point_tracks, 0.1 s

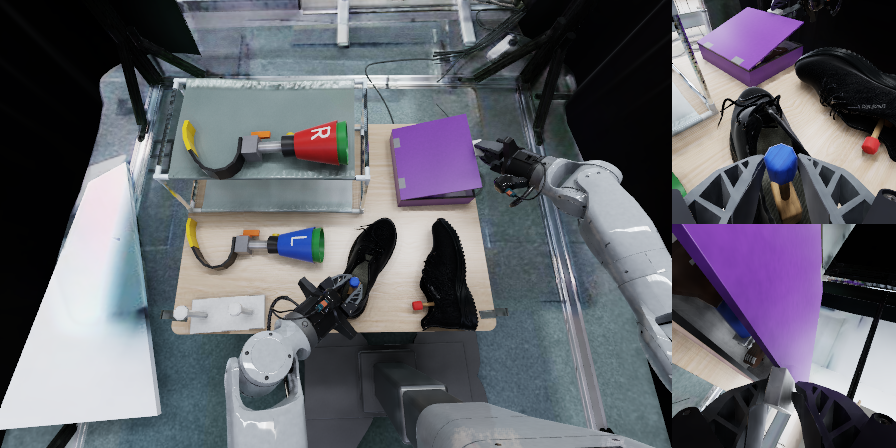R 367 -195 786, -55 -49 67, -47 -48 -74, 20. L 37 129 663, 61 -37 70, 69 67 -25, 22. Camera 792, 0 -32 -95
0: (525.4, 164.4, 0.706)
1: (480.9, 152.7, 0.801)
2: (478.8, 142.2, 0.772)
10: (316.6, 316.3, 0.579)
11: (360.2, 291.1, 0.658)
12: (346.2, 276.8, 0.668)

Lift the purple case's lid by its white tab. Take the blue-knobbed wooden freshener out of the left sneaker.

0: (525.9, 163.3, 0.702)
1: (481.6, 153.5, 0.803)
2: (478.5, 139.3, 0.762)
10: (316.6, 316.3, 0.579)
11: (356.4, 287.2, 0.661)
12: (349.8, 280.5, 0.666)
